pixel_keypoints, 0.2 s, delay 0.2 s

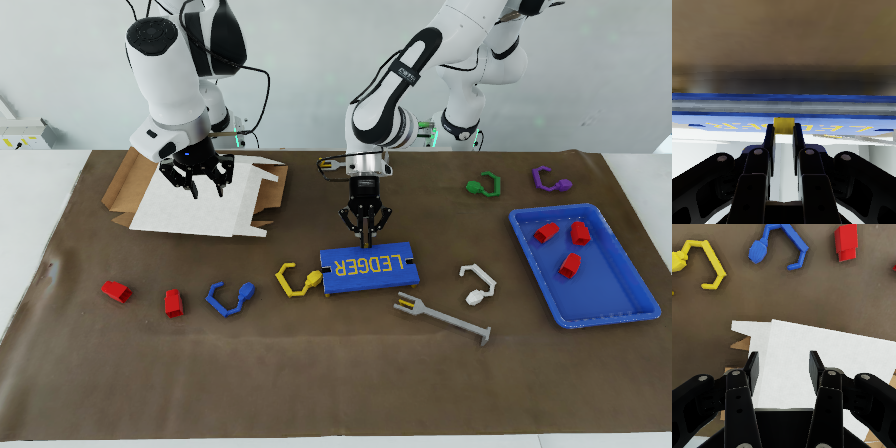R -268 -67 829, -3 58 81, -99 7 -9, 49. L 73 47 973, 3 100 -1, 100 -3 9, 16. Camera 876, 2 -58 -82

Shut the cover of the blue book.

R358389500389451500358454500 L533450503538522504530523506
